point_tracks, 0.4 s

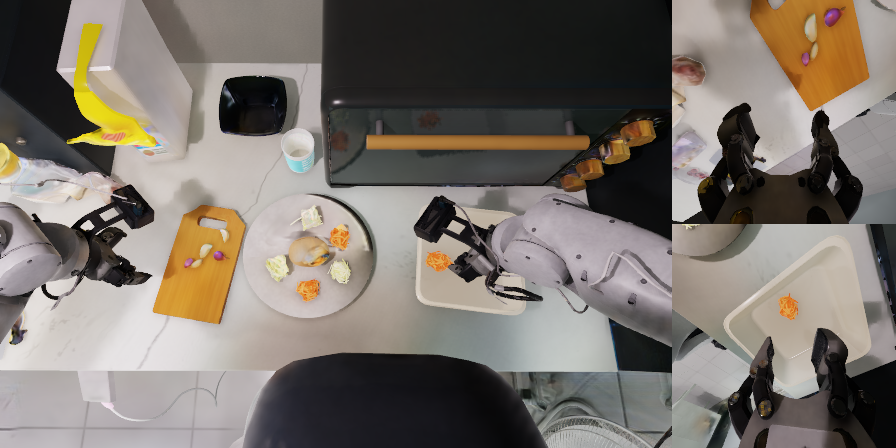R 226 57 782, -19 15 97, 58 -78 23, 55. L -370 67 782, 15 15 98, 70 68 -21, 77. Camera 877, 0 -29 -96
0: (498.6, 249.9, 0.666)
1: (451.1, 272.7, 0.774)
2: (472.4, 239.4, 0.791)
10: (81.5, 256.2, 0.664)
11: (146.2, 280.2, 0.771)
12: (113.8, 242.5, 0.792)

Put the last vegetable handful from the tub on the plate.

0: (488.4, 252.3, 0.693)
1: (443.7, 274.0, 0.801)
2: (464.6, 241.6, 0.818)
10: (81.6, 256.3, 0.664)
11: (146.4, 280.4, 0.771)
12: (113.9, 242.5, 0.792)
